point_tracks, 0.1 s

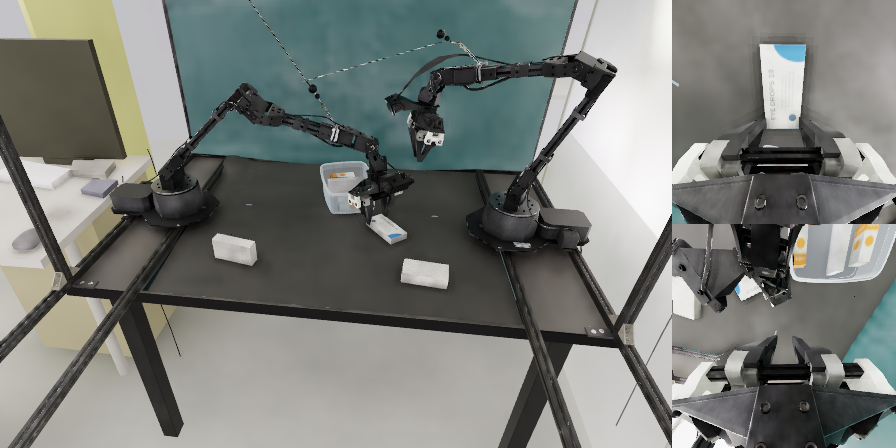R 222 -187 1151, -16 84 52, -16 -55 82, 21. L 116 -16 1191, 10 90 42, -85 30 -43, 48. Camera 665, 0 -83 -55
0: (430.1, 111.7, 1.089)
1: (420.3, 158.0, 1.135)
2: (415.4, 151.8, 1.168)
10: (374.7, 177.6, 1.140)
11: (367.5, 221.7, 1.176)
12: (387.0, 214.7, 1.205)

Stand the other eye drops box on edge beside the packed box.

0: (430.2, 111.6, 1.089)
1: (420.2, 157.9, 1.135)
2: (415.5, 151.8, 1.168)
10: (374.8, 175.1, 1.136)
11: (373.9, 217.1, 1.182)
12: (380.4, 214.9, 1.192)
